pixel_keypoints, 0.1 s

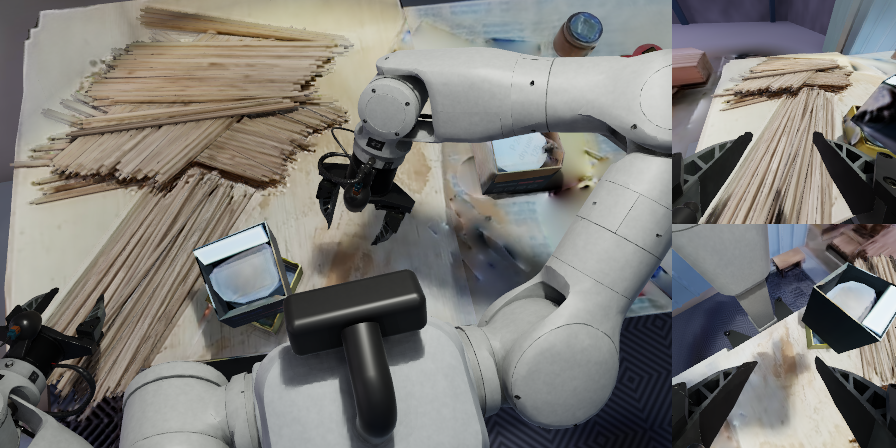R 26 13 915, -20 70 69, -90 -40 14, 79. L -427 119 938, 12 -58 80, 99 14 -5, 82. Camera 1095, 0 -30 -95

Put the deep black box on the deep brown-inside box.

R508434489524527498474507492
